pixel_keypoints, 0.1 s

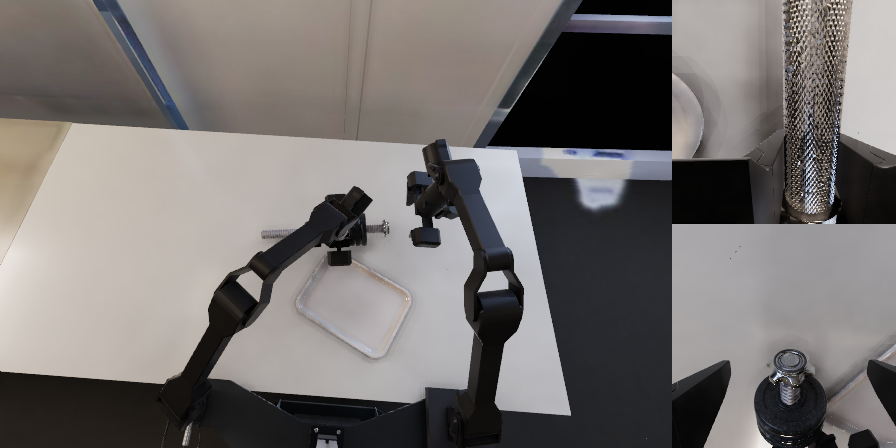R 191 -12 876, -21 35 91, 0 93 -36, 86. L 11 22 965, 6 9 99, -5 -99 10, 18. Camera 914, 1 -43 -90

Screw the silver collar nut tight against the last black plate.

R596464500573463502576524498 L502506499505505498504516500
